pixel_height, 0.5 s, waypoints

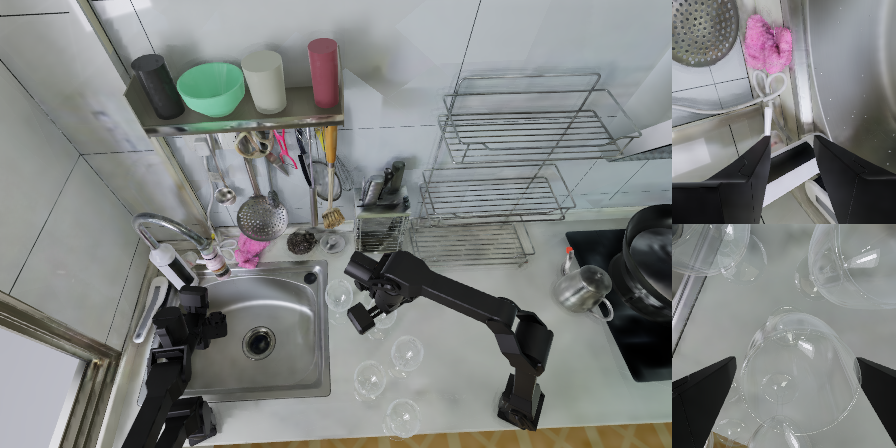R 97 834 316, -3 100 7, 84 -1 54, 86. L -373 870 365, -3 47 88, -14 87 -47, 31. Camera 976, -2 82 57, 100 2 0

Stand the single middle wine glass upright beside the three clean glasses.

R383311143500500500484 L204290105497500503494
